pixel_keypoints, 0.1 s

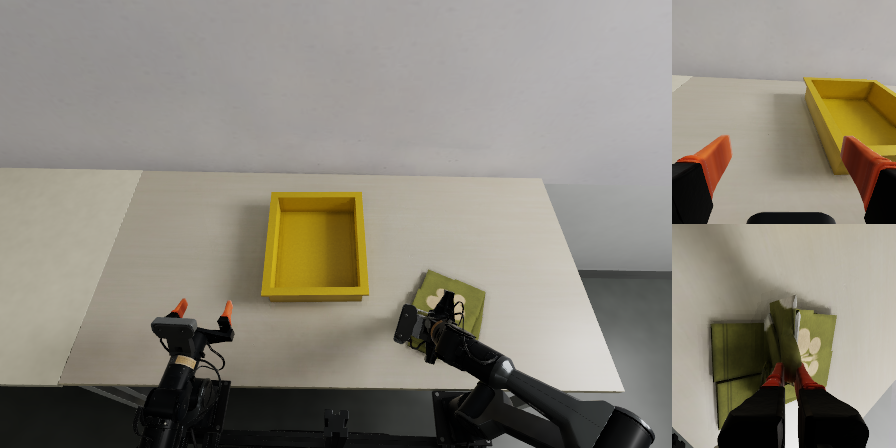R 233 229 906, 7 2 100, 28 -96 0, 11. L -297 188 862, 7 -67 74, 100 3 -8, 100. Camera 996, 2 -56 -83

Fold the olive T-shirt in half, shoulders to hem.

R599684516589666514592655513 L352695500396624500346621500
